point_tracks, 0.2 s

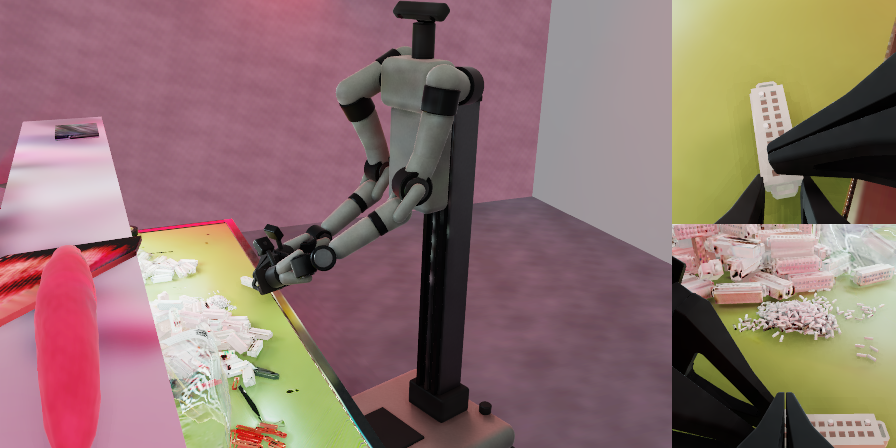R -216 138 1918, -59 41 -69, -80 -20 57, 1. L -212 163 1912, -58 27 77, 74 -22 64, 16. Base. Camera 825, 0 -94 -34
0: (284.8, 255.1, 2.001)
1: (259.1, 275.5, 1.913)
2: (253.6, 273.7, 1.924)
10: (280.7, 274.8, 1.819)
11: (263.0, 282.5, 1.923)
12: (252.1, 286.1, 1.900)
base: (0.000, 0.000, 0.000)

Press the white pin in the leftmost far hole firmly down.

0: (284.5, 255.1, 2.001)
1: (258.8, 275.6, 1.912)
2: (253.4, 273.8, 1.923)
10: (282.0, 275.9, 1.820)
11: (263.5, 284.2, 1.922)
12: (254.8, 287.2, 1.903)
